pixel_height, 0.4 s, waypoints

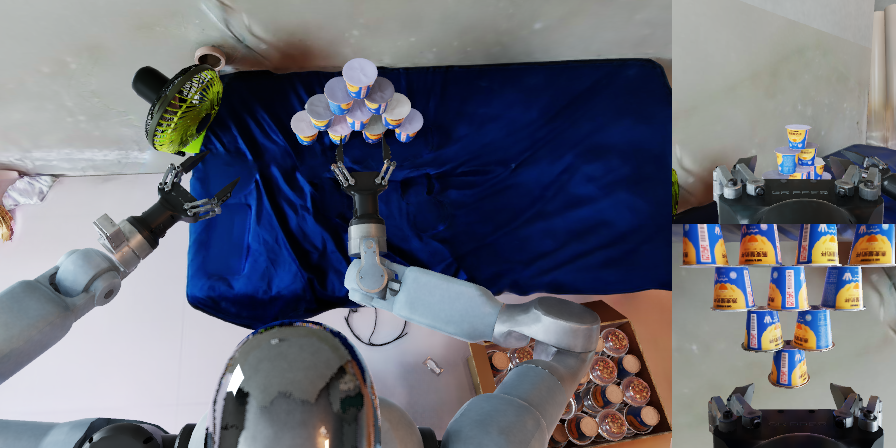R 57 974 628, -5 -21 98, -100 0 -5, 82. L -202 891 510, 68 3 73, 73 0 -68, 81. Camera 1159, 0 91 41, 100 0 0

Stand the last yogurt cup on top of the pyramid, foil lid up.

R362140182500500500499 L222166268500500500501
